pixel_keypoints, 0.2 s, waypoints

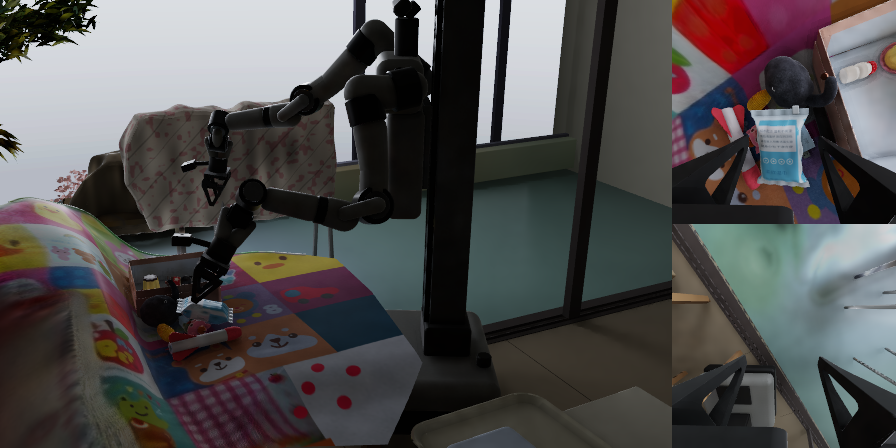R -377 -81 2423, -14 93 35, 4 -34 94, 89. L -308 155 1741, -49 87 9, -8 -14 99, 86. Base. Camera 822, 0 -94 -34

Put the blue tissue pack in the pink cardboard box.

R383406500 L388546500366606501361624498 B500500500
